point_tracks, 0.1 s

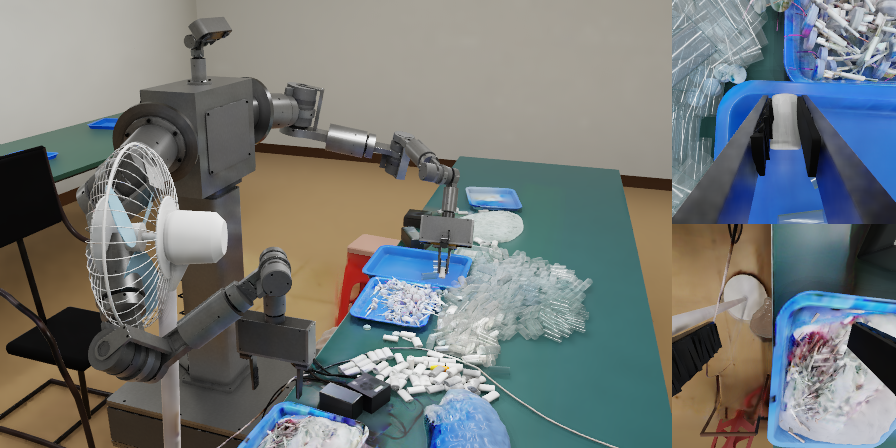R -129 356 1408, -1 94 34, 95 11 -29, 96. L 336 145 2035, -11 99 -8, -96 -9 26, 17. Camera 900, 0 -94 -34
0: (275.7, 338.7, 1.367)
1: (252.8, 382.4, 1.425)
2: (301.8, 392.3, 1.391)
10: (446.7, 232.2, 2.044)
11: (437.0, 269.3, 2.040)
12: (448.7, 270.6, 2.031)

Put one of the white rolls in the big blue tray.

10: (449.2, 230.6, 2.070)
11: (442.2, 267.6, 2.065)
12: (448.8, 268.3, 2.060)
